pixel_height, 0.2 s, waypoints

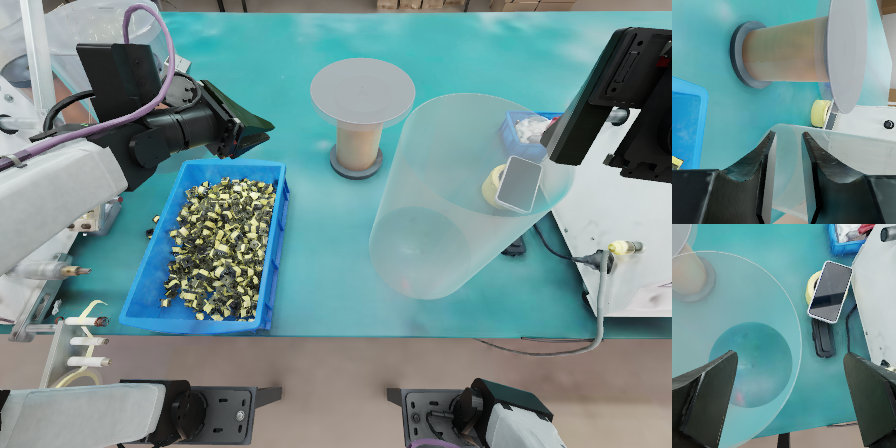R 276 210 221, 16 49 86, 98 0 -18, 87. L -131 337 380, 51 42 75, 55 -83 10, 21. Camera 558, -1 87 49, 100 1 0

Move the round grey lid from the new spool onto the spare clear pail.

R615121364520507495500 L282116230506507471499
